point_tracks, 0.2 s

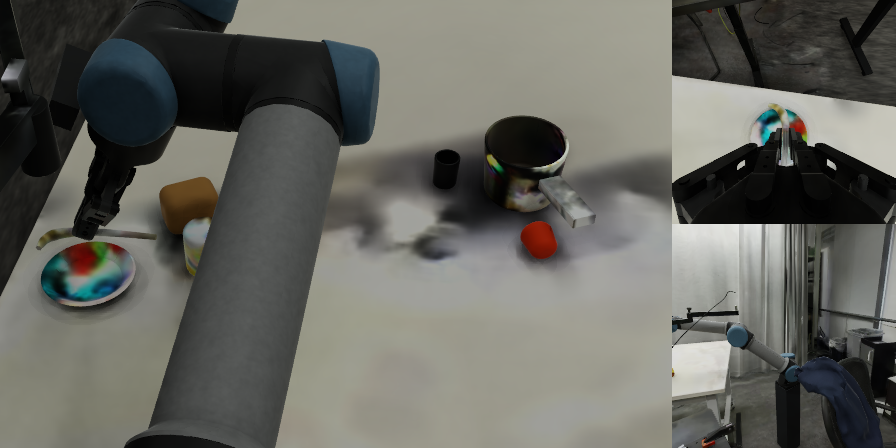R -247 -6 1013, -46 68 57, -5 -66 75, 9. Camera 1561, 0 -74 -67
0: (129.4, 129.8, 0.944)
1: (86.7, 227.6, 1.002)
2: (90.5, 208.4, 1.024)

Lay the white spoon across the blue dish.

0: (121.2, 140.2, 0.947)
1: (79.8, 233.9, 1.009)
2: (82.5, 220.4, 1.024)
